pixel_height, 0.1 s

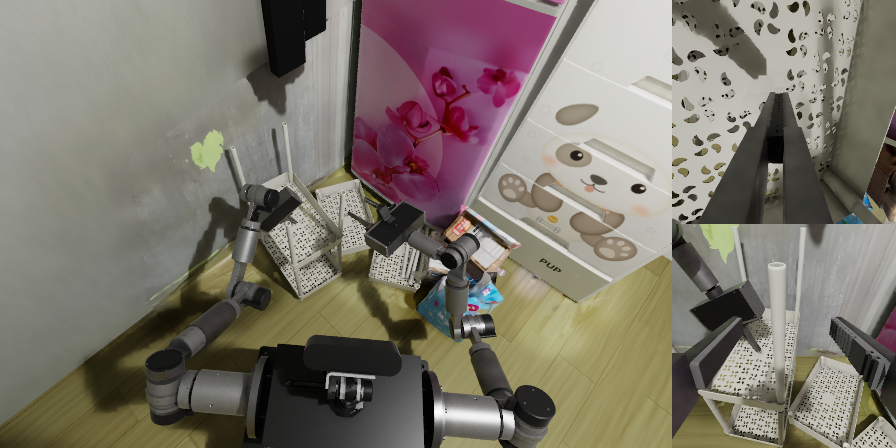R 93 920 610, -67 31 68, 71 0 70, 61. L -119 1165 709, 35 90 25, 74 -43 51, 0. Camera 1486, 2 86 52, 100 -3 0

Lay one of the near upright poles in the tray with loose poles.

R355205573500499499499 L295223312500500500500
